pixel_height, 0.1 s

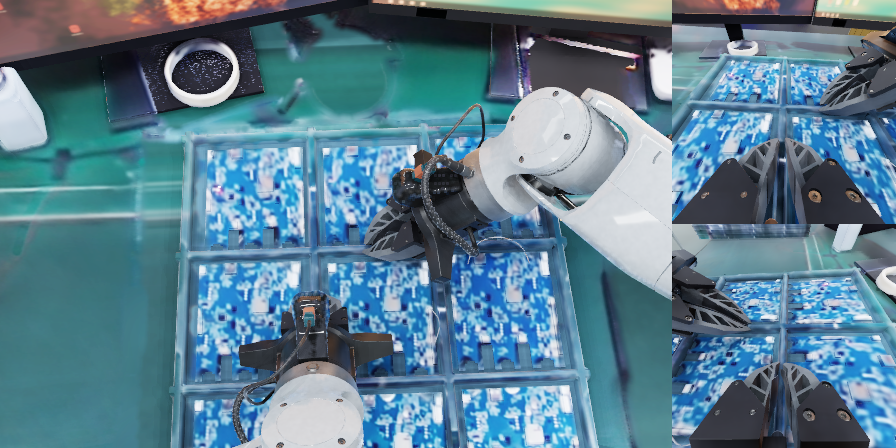R 45 755 326, -68 73 -7, -6 4 100, 7. L -22 756 259, -2 64 77, 100 -4 6, 6. Camera 792, 0 91 42, 100 0 0

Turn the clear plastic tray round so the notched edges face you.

R376250030499500500493 L318306030499500499494
